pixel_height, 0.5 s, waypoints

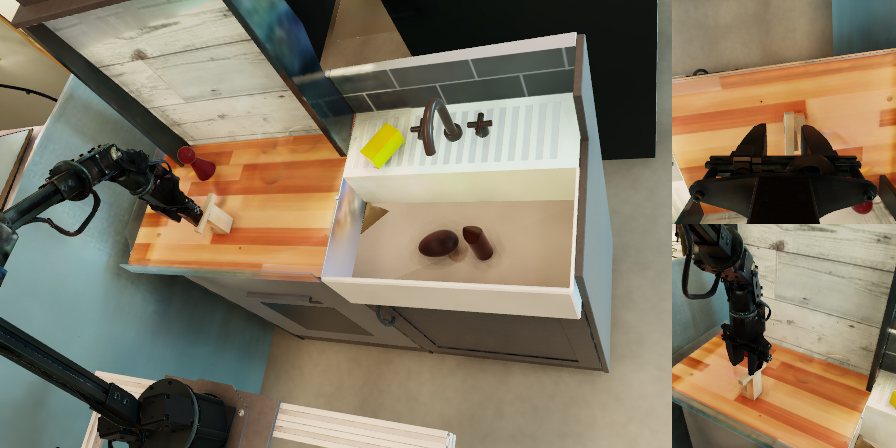R -532 597 413, 0 100 2, -94 -1 34, 32. Camera 792, -38 80 46, 90 43 0

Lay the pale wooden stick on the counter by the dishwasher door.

R187217186499497500499
